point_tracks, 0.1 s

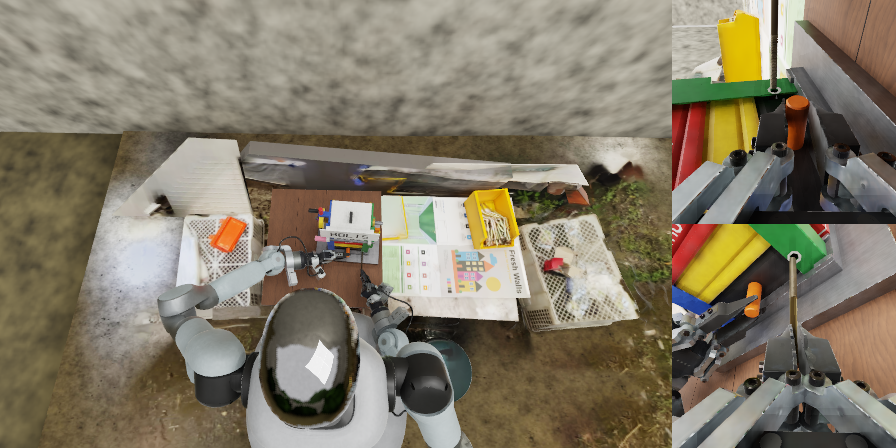R 100 180 1296, -30 -72 63, 70 28 66, 3. L 46 121 1322, 96 -8 27, -23 33 92, 14. Camera 1337, 0 -33 -94
0: (373.9, 298.1, 1.221)
1: (360.3, 270.6, 1.288)
2: (364.2, 271.8, 1.303)
10: (317.8, 258.4, 1.290)
11: (346.7, 256.2, 1.338)
12: (349.0, 254.1, 1.307)

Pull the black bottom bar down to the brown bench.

0: (374.0, 297.1, 1.222)
1: (360.7, 269.7, 1.291)
2: (364.1, 270.7, 1.304)
10: (317.3, 259.4, 1.295)
11: (346.3, 256.9, 1.340)
12: (347.8, 255.6, 1.322)
